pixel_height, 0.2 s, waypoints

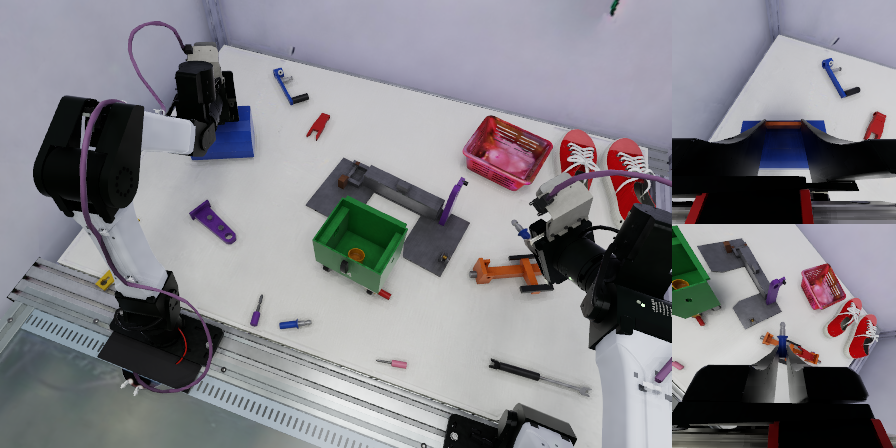R 310 605 350, -27 48 84, 87 -26 43, 11. L -255 694 744, -9 35 93, 100 2 9, 54. Camera 800, 1 85 53, 100 -1 0

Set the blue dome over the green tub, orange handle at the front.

R533240194500500500489 L234088151497509495459
